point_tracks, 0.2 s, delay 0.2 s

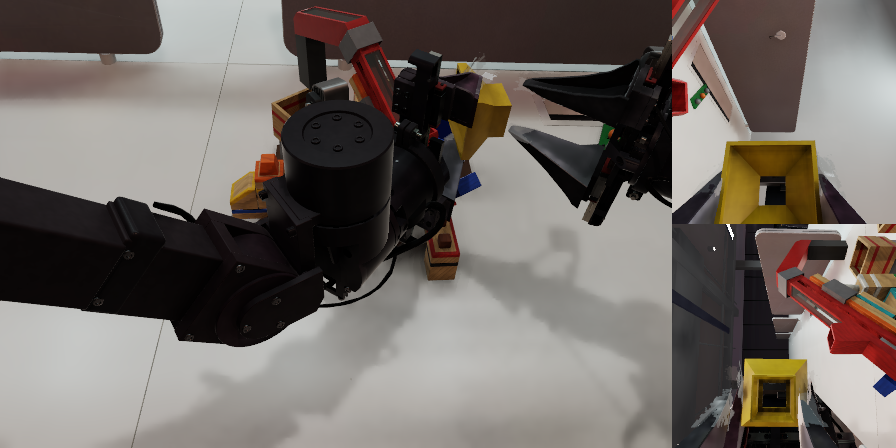R 159 -90 460, -85 -39 35, -1 68 73, 42. L 105 -90 466, 58 -59 56, 1 -68 -73, 56. Camera 533, 2 -68 -74
0: (692.8, 165.5, 0.418)
1: (544.2, 79.1, 0.437)
2: (523.5, 143.0, 0.483)
10: (387.0, 196.4, 0.399)
11: (473.7, 72.7, 0.438)
12: (457.0, 149.3, 0.494)

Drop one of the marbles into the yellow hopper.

0: (741.2, 149.0, 0.426)
1: (579.5, 86.7, 0.462)
2: (570.1, 148.9, 0.505)
10: (380.1, 188.1, 0.399)
11: (469.4, 92.9, 0.453)
12: (458.2, 127.4, 0.480)
